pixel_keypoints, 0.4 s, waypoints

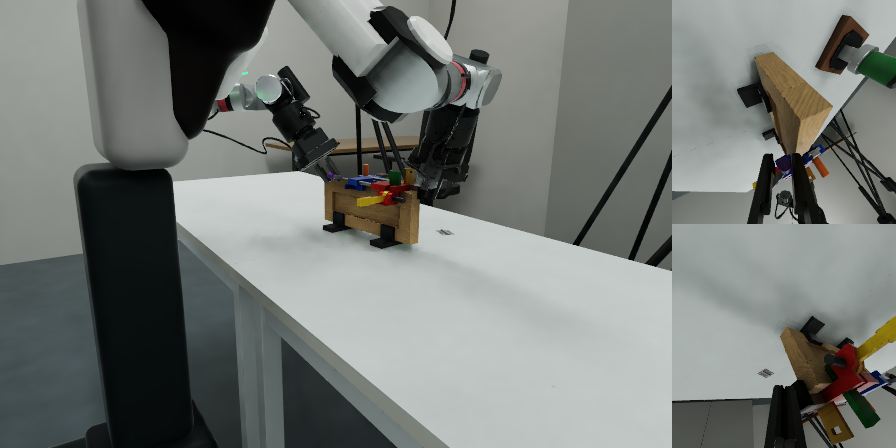R 206 -69 1057, -19 83 52, -92 -34 22, 0. L -12 -122 1240, 53 82 23, 70 -57 42, 14. Camera 328, 0 -97 -25

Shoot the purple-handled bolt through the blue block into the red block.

L471368495499426493494432498
